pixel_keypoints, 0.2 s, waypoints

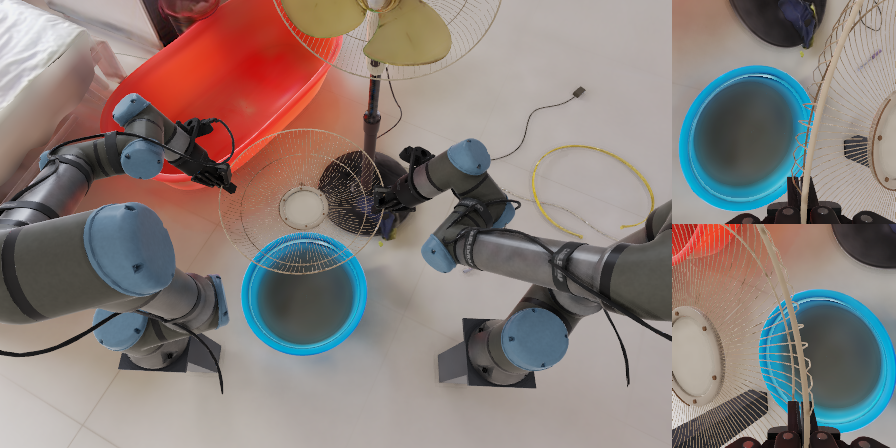R 102 -38 1078, -53 30 79, 84 29 46, 4. L -274 -94 1109, 52 46 72, 84 -10 -54, 4. Camera 1544, 1 -41 -91

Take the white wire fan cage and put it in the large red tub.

R573451499530470491551483508 L360408500397445502392446499
